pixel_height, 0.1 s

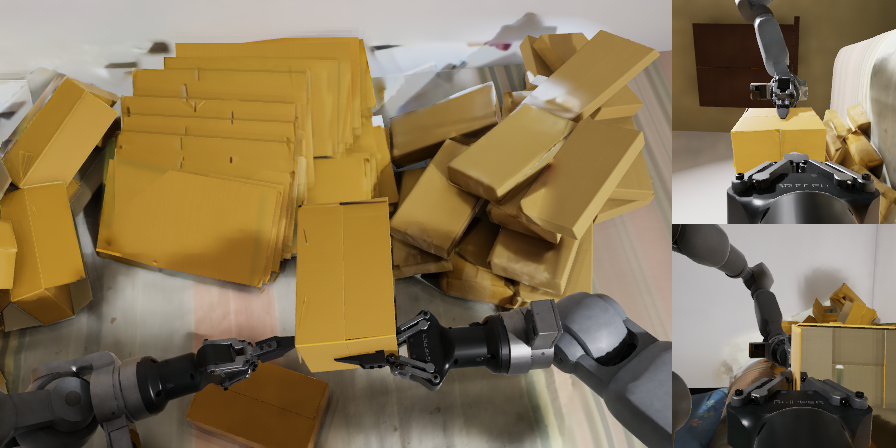R 8 737 213, -100 2 -8, -8 1 100, 3. L -47 756 238, 96 -4 28, 5 100 -1, 0. Camera 995, 0 88 47, 100 0 0

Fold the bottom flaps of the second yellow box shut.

R341358259500499500497 L276345241500501499500
